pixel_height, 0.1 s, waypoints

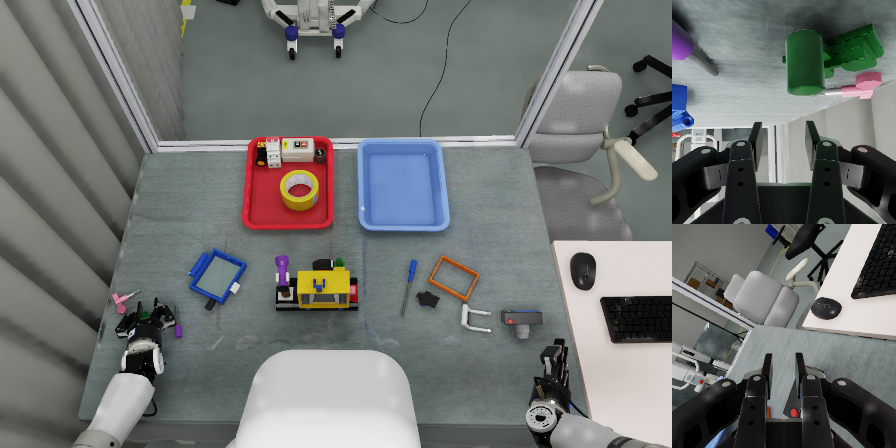R 498 1127 328, 44 26 86, 44 77 -46, 23. L -467 1234 467, -23 48 84, -97 -4 -25, 37. Camera 1292, 0 87 49, 100 0 0

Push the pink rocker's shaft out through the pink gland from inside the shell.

R561348165500500500500 L123315034500462497501
